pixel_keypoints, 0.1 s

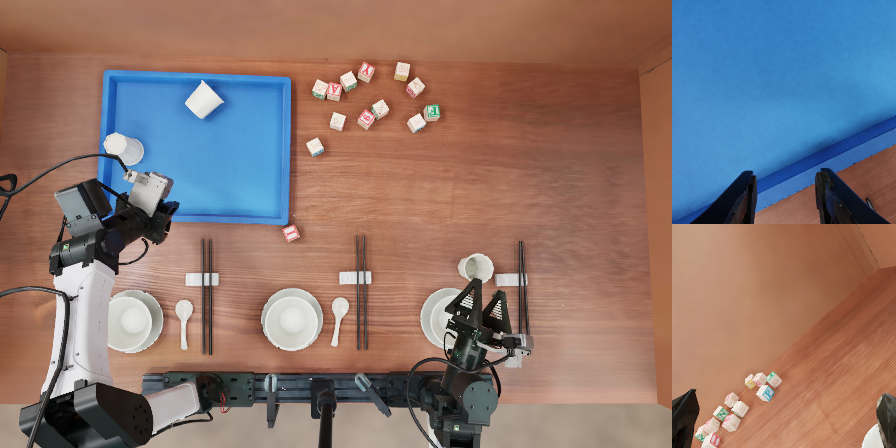R 284 127 739, 35 -94 8, 71 31 63, 91. L -348 -41 821, 23 -39 89, 90 43 -5, 29. Camera 940, 3 -8 -100

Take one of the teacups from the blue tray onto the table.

R631694500637592500665611500 L289468491345442482323421482
